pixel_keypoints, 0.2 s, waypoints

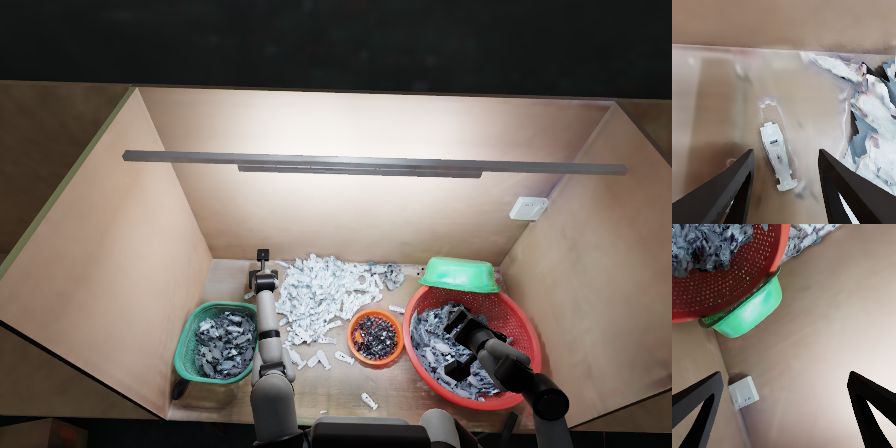R 315 238 869, -2 -19 98, -84 -53 -11, 89. L -261 204 1357, -3 6 100, 100 -2 3, 45. Camera 1234, 2 -63 -77

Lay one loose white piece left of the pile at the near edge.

L427583503441578503421579502
